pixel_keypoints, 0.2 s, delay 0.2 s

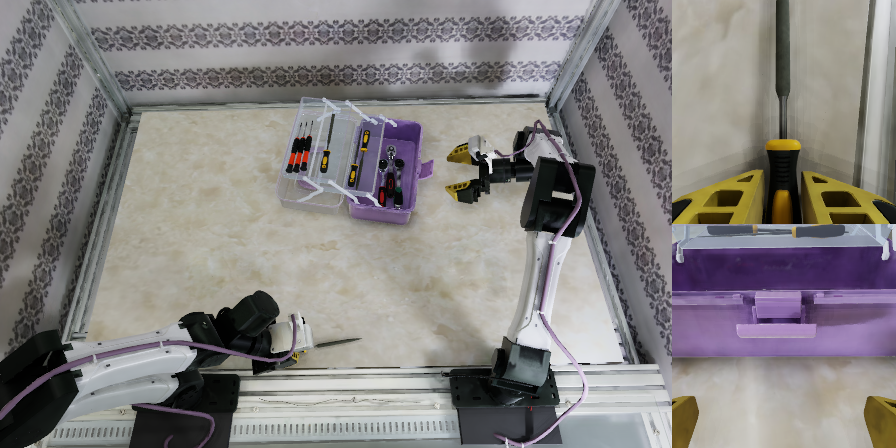R 271 -120 1113, -94 2 33, 16 -85 50, 84. L -87 254 953, 59 32 74, 16 86 -49, 16. Camera 965, -2 -49 -87

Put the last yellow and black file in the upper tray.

R667421500613453498615397502 L413669476456687485454673477
